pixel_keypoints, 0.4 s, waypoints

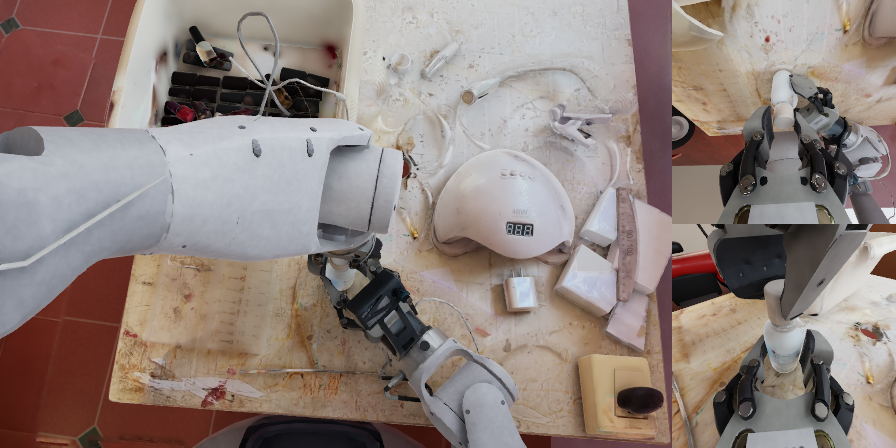R 3 60 827, -67 -66 34, 74 -64 22, 47. L 5 44 765, 0 32 95, 99 14 -5, 28. Camera 853, 0 -32 -95

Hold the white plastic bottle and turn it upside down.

R564658500497573506508557494 L505507502512555501497546501
